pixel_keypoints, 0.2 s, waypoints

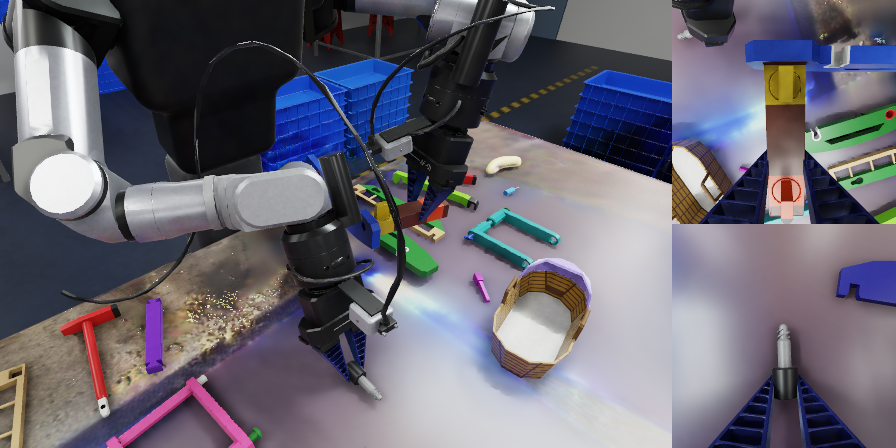R 27 217 601, 31 93 21, -78 38 -50, 24. L 131 -21 664, -24 83 50, -40 -55 73, 32. Camera 550, 0 -80 -60

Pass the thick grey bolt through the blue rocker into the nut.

R492596475523700467512711486 L606379500576476483583486518
